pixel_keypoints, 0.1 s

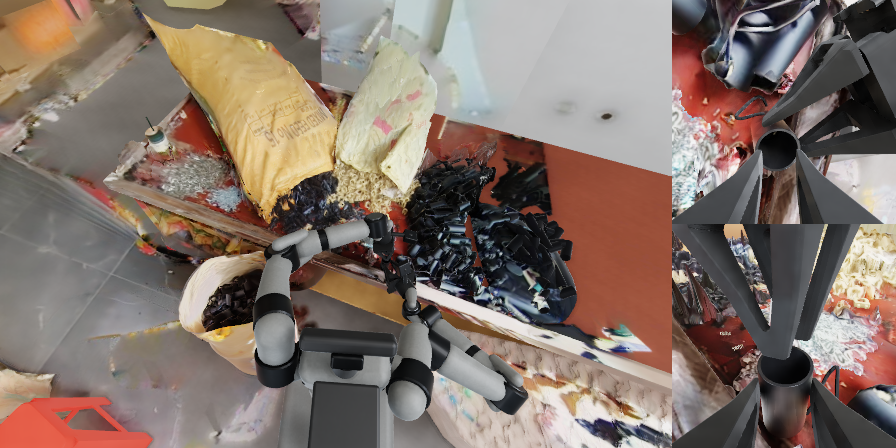R 184 144 1250, -44 -64 63, 89 -37 25, 31. L 177 110 1226, 22 70 68, -12 71 -69, 21. Camera 1174, 1 -53 -85

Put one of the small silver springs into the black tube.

R570598500546564501556557499 L541510500543550506545540498
